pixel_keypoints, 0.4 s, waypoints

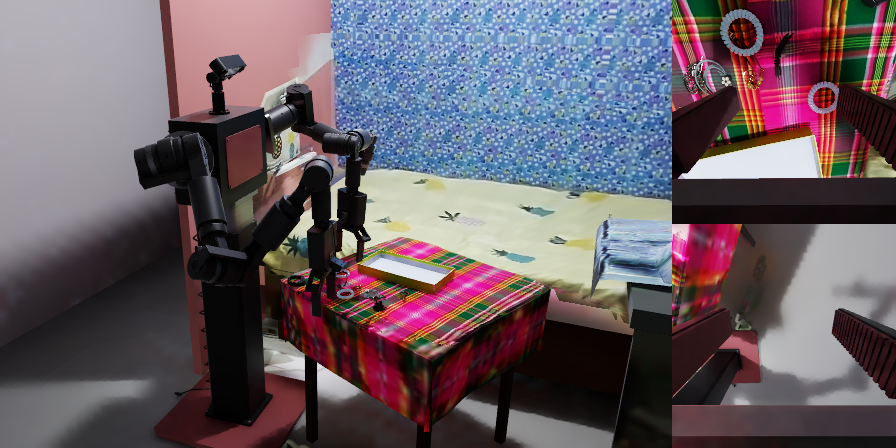R -29 209 1498, 2 94 34, -35 32 -88, 86. L 40 105 1906, -4 93 35, -67 -29 69, 86. Camera 847, 0 -94 -34

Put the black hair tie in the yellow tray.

R487559500496611500481639500 L514499490505545491525560488
